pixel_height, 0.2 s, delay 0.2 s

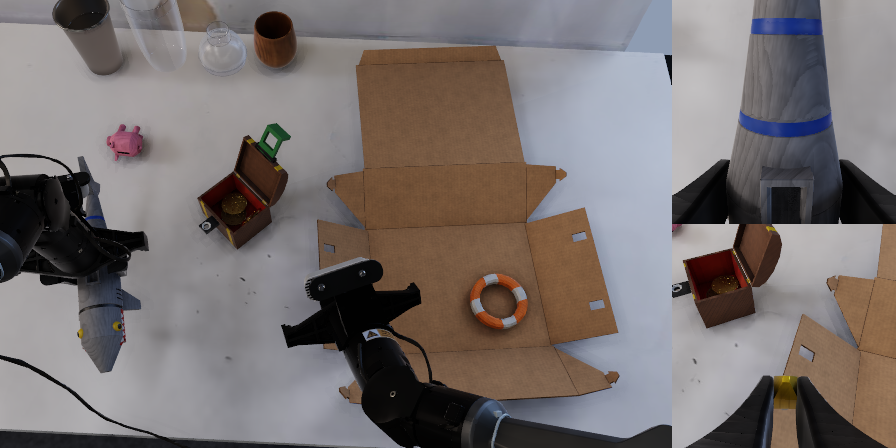R 11 715 269, -27 57 77, 95 1 33, 11. L -306 764 302, -1 100 6, 98 0 21, 54. Camera 857, 2 90 44, 100 -2 0

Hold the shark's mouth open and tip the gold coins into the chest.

R335284143499500500489 L087303066493507498484
